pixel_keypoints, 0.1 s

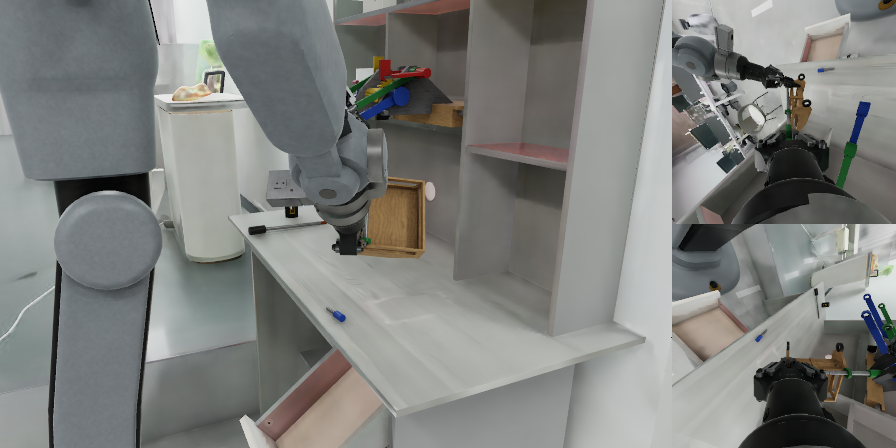R 33 39 821, 13 37 92, 6 -93 37, 6. L 59 -136 855, 64 75 -16, -18 36 92, 15. Camera 410, 0 -96 -28

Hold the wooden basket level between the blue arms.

R512494500520545501521527498 L489297504533375497536367513
